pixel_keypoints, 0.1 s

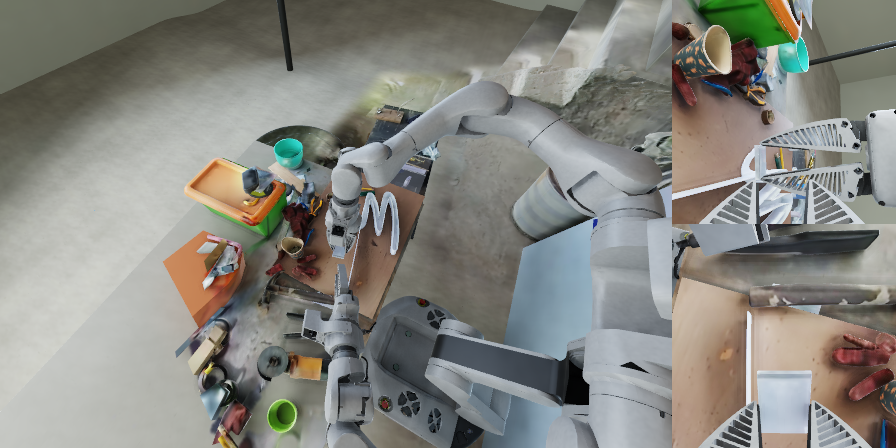R 14 76 912, -5 60 80, -97 -20 10, 35. L 11 140 797, -3 -57 82, 16 -81 -56, 34. Camera 1007, 0 -52 -85

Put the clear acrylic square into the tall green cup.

R508498462511537462498531464 L505620510506558506502581512
